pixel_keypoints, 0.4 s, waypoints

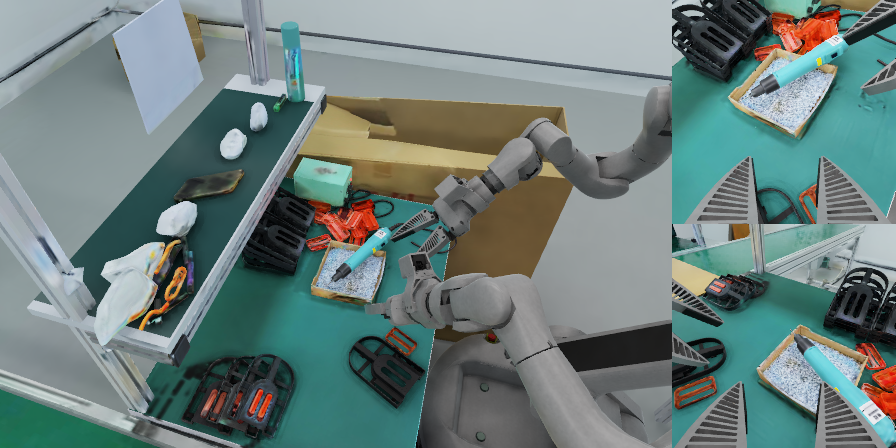R 164 62 1132, -74 62 25, -34 -67 66, 77. L 106 182 1044, -30 19 93, 94 -10 33, 67. Camera 983, 0 -70 -72

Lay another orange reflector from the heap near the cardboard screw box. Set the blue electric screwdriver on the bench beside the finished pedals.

R602454542562507560560465564 L548561561555585544517569567
